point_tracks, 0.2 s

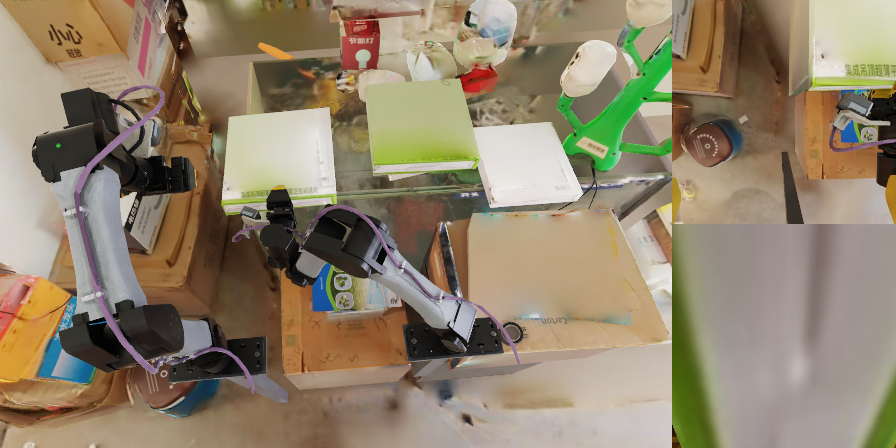R -137 -73 994, -4 -87 49, -5 -48 -87, 48. L -330 -78 732, 1 4 100, 100 -10 -1, 93. Camera 896, -2 -47 -88
0: (281.1, 237.2, 0.936)
1: (284.4, 202.3, 1.024)
2: (280.0, 187.7, 0.965)
10: (124.3, 170.5, 0.612)
11: (189.6, 179.1, 0.732)
12: (129.8, 185.2, 0.733)

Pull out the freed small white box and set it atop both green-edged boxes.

0: (278.9, 231.5, 0.910)
1: (280.1, 191.1, 0.977)
2: (278.4, 185.7, 0.956)
10: (124.2, 170.6, 0.612)
11: (189.6, 179.1, 0.732)
12: (129.8, 185.1, 0.733)
